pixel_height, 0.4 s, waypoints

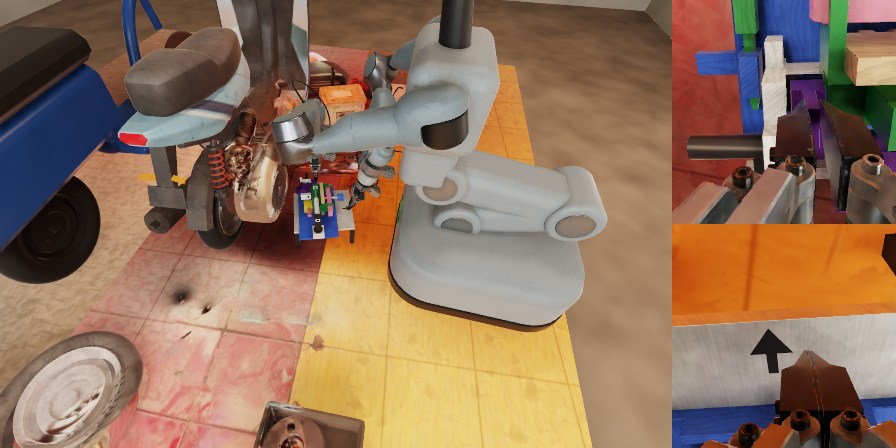R 54 1009 939, -35 94 -4, 9 -1 -100, 0. L -81 925 1025, 0 100 -1, 9 -1 -100, 7. Camera 1126, 0 76 65, 100 0 0

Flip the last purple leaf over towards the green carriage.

R351209115500499499500 L316179201500500501493
